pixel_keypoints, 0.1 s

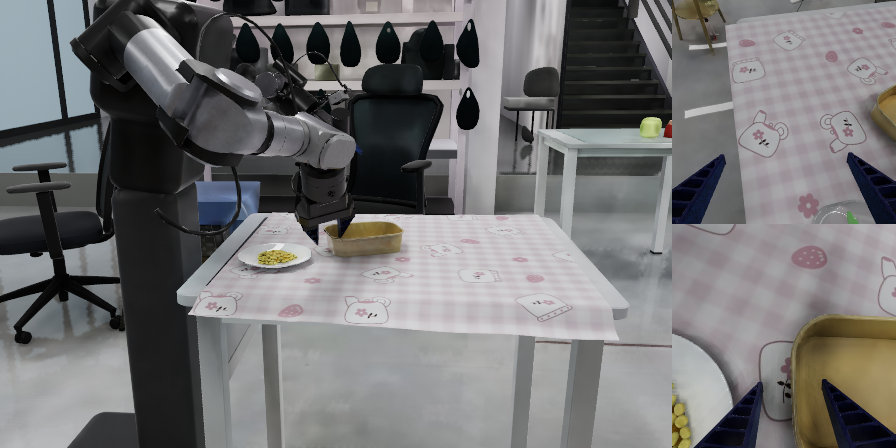R -18 30 1342, -1 60 80, 94 -27 21, 50. L 46 -186 1599, 78 62 -13, -33 22 -92, 103. Camera 418, -1 -96 -27

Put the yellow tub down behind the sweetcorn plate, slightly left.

R491458496475518496507504497
